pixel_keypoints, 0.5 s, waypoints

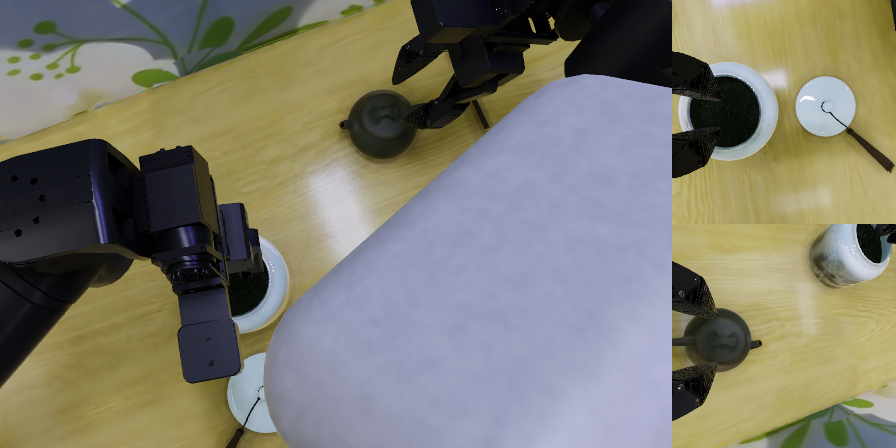R 83 -151 810, -51 25 82, -24 -96 15, 45. L -122 56 753, -2 28 96, -98 16 -6, 27. Camera 879, 0 -16 -99

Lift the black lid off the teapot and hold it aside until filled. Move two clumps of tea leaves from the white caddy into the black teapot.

R618263535561356532551299529 L382559548381596542416585541
